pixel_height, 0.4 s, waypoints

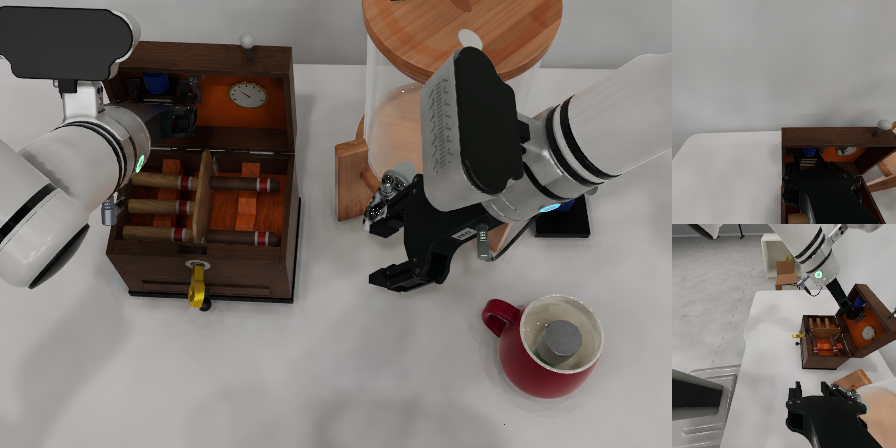R 43 589 264, -54 84 2, 3 0 100, 40. L -167 599 416, 4 71 70, 100 -1 -5, 36. Camera 768, 0 90 44, 100 0 0

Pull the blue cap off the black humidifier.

R387250179500500500501 L159110168502500501480
